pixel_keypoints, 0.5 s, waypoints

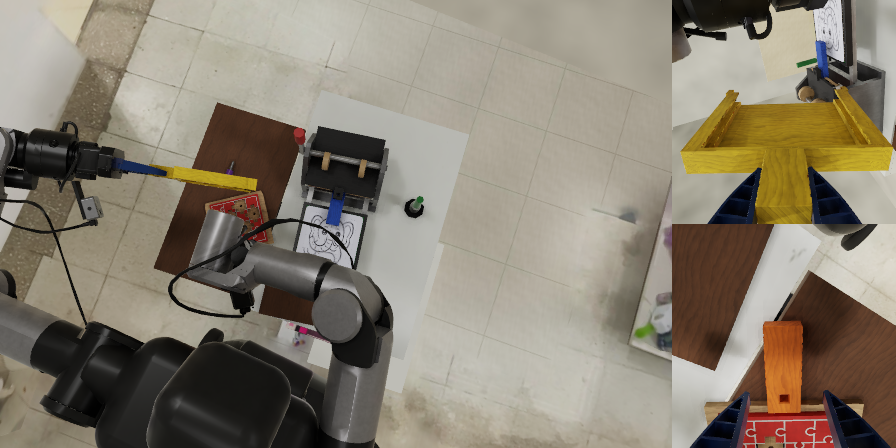R -207 83 1197, 0 17 99, -97 23 -4, 48. L -335 -100 1024, 96 14 22, -22 -3 98, 29. Camera 1245, 0 -18 -98

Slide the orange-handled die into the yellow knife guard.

R402551535425555531398565531 L259406500326422486325421514
